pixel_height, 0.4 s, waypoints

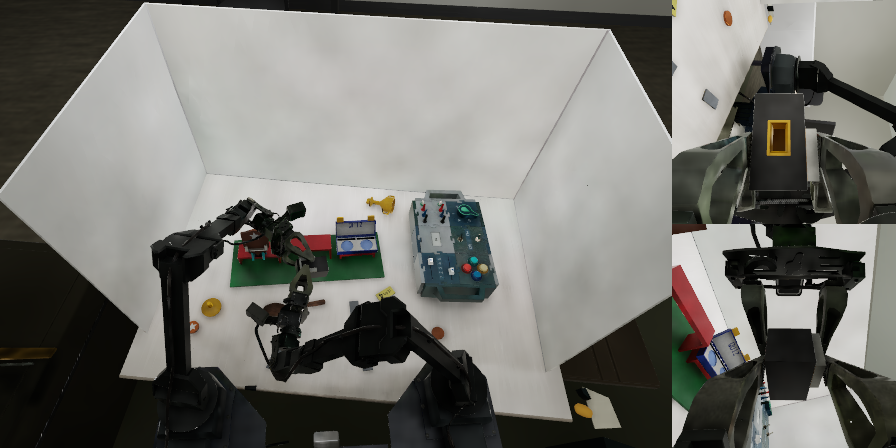R -74 833 432, 15 -9 98, 17 -98 -11, 51. L -64 831 464, 76 20 -62, 17 -98 -11, 51. Camera 1059, 0 82 57, 100 -1 0

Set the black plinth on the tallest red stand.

R304274225500500500465 L309262229500500500458
